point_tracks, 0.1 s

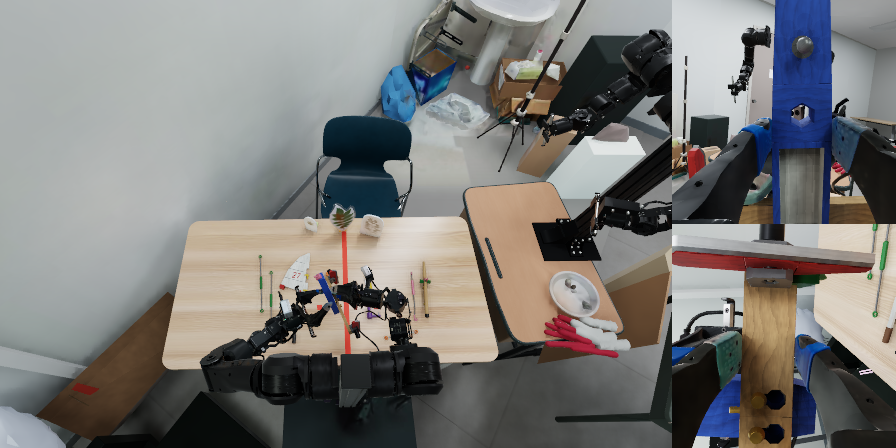R -9 215 1114, -96 -10 27, 19 49 85, 32. L -26 213 1022, 79 -55 -25, 35 76 -55, 37. Camera 1329, 1 -50 -87
0: (370.5, 298.1, 1.082)
1: (331.6, 289.2, 1.092)
2: (334.8, 294.6, 1.137)
10: (295.5, 317.4, 1.052)
11: (330.4, 306.0, 1.006)
12: (323.8, 288.9, 1.038)

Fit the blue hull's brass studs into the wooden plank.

0: (371.2, 298.5, 1.084)
1: (331.5, 288.8, 1.086)
2: (336.2, 296.5, 1.148)
10: (295.0, 317.3, 1.054)
11: (327.9, 300.0, 1.019)
12: (325.5, 294.1, 1.030)
